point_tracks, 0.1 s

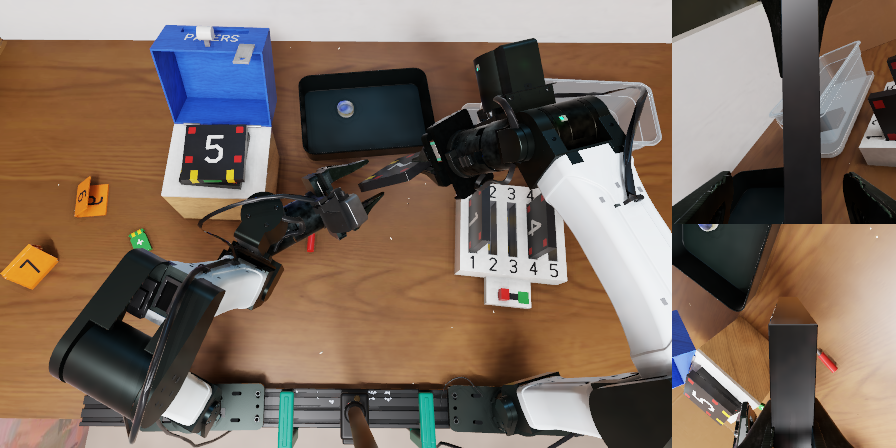R 126 -90 623, -44 0 90, 44 87 22, 14. L 51 -65 657, 86 -48 16, 44 87 24, 53. Camera 786, 0 -32 -95
0: (483.4, 150.1, 0.516)
1: (417.4, 152.3, 0.620)
2: (426.4, 173.0, 0.627)
10: (301.2, 218.8, 0.638)
11: (378.9, 202.5, 0.665)
12: (358.9, 160.3, 0.648)

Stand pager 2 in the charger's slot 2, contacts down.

0: (483.6, 149.1, 0.516)
1: (418.2, 154.0, 0.620)
2: (424.6, 168.6, 0.626)
10: (296.7, 222.8, 0.638)
11: (374.5, 207.2, 0.667)
12: (354.5, 164.4, 0.650)
